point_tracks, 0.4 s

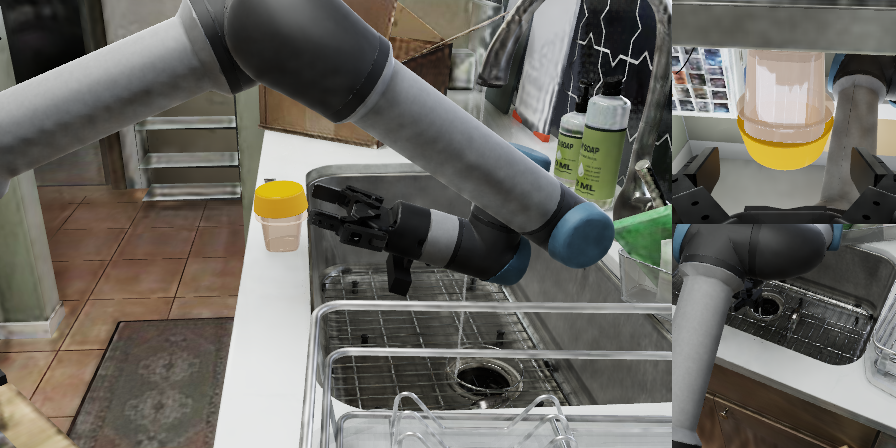R -28 -28 892, -95 -28 -10, -3 42 -91, 85. Camera 648, 0 -92 -40
0: (398.5, 227.7, 0.904)
1: (317.8, 189.2, 0.940)
2: (313.6, 218.9, 0.845)

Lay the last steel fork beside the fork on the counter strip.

0: (407.9, 220.4, 0.897)
1: (324.9, 187.0, 0.934)
2: (321.7, 215.8, 0.843)
